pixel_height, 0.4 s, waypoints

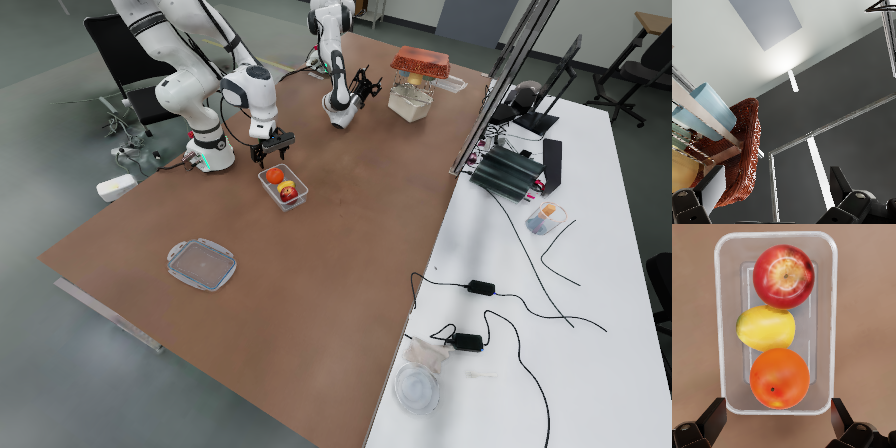R -203 740 825, 0 100 0, -78 0 -62, 88. L 251 647 1465, 51 -50 70, -83 -48 26, 88. Camera 868, 6 81 59, 100 -7 0

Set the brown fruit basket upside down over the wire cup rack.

R272163128501500500501 L375072221500501500501
